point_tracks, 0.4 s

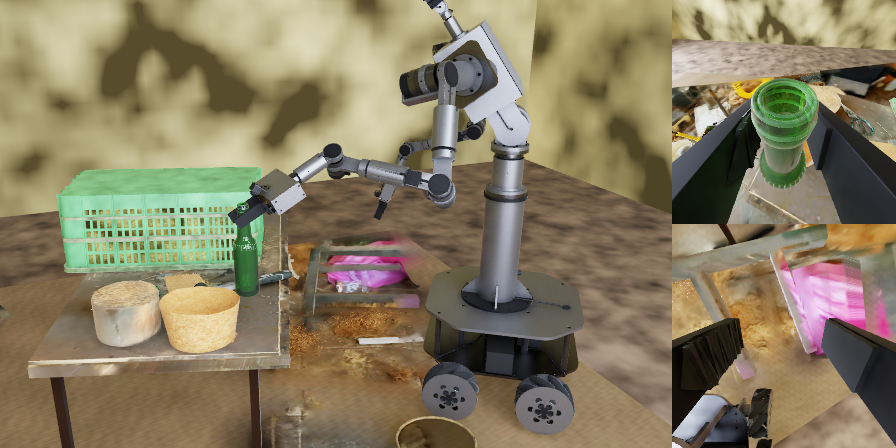R 186 -47 2865, -33 86 40, 24 -34 91, 72. L -241 -13 1661, -79 57 -22, -45 -31 84, 34. Base. Camera 890, 0 -94 -34
0: (390.0, 188.0, 2.816)
1: (377.8, 216.4, 2.823)
2: (381.8, 209.4, 2.907)
10: (277.5, 191.3, 1.687)
11: (234.3, 215.5, 1.684)
12: (241.7, 222.2, 1.639)
base: (0.000, 0.000, 0.000)

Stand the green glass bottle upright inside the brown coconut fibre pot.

0: (390.1, 188.0, 2.817)
1: (377.9, 216.4, 2.823)
2: (381.9, 209.4, 2.907)
10: (242.7, 189.5, 1.684)
11: (201.0, 215.1, 1.673)
12: (202.8, 217.6, 1.656)
